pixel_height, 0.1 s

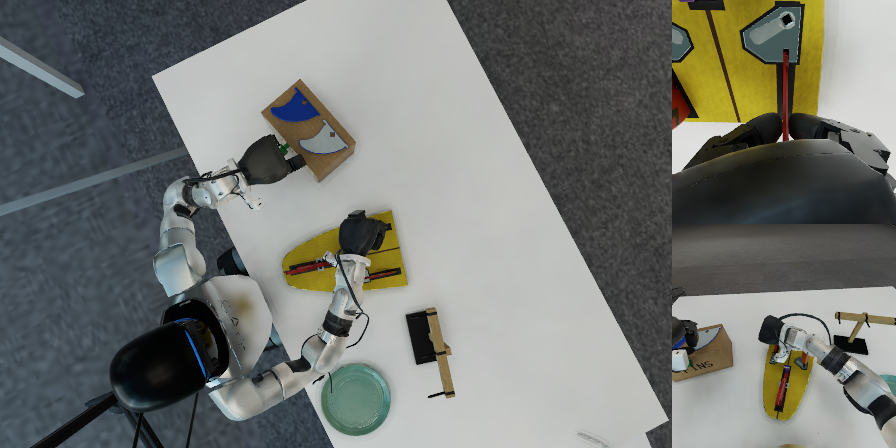R 83 969 26, 40 91 8, -22 1 98, 2, tips -20 77 118, -20 95 119, -53 48 55. L -106 854 162, 29 96 5, 93 -29 20, 0, tips 20 79 117, 25 96 115, 58 47 55. Camera 1049, 0 100 4, 100 0 0

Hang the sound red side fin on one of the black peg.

R370231095502501502498t500500500i500500500 L287166195500500500500t500500500
